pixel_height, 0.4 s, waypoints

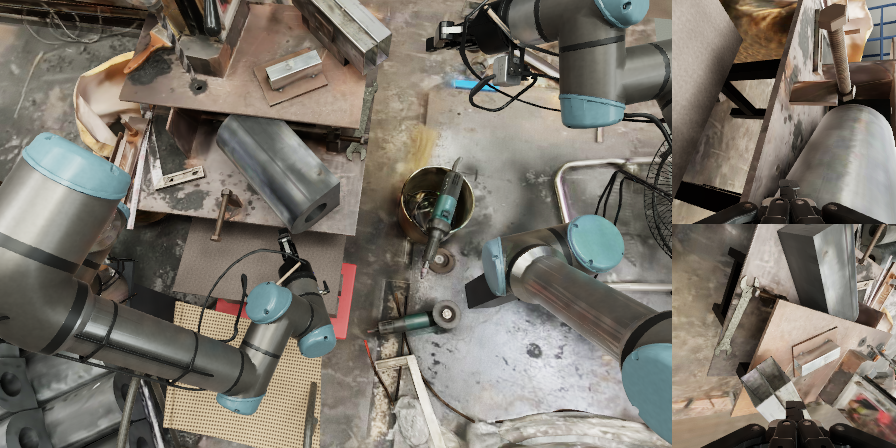R 167 623 537, -57 72 39, -82 -50 -28, 0. L -136 981 292, -30 44 85, -15 -90 41, 0. Camera 1035, -1 95 31, 100 1 0

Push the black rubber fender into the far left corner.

R433044412500500500499 L287231058500499500500
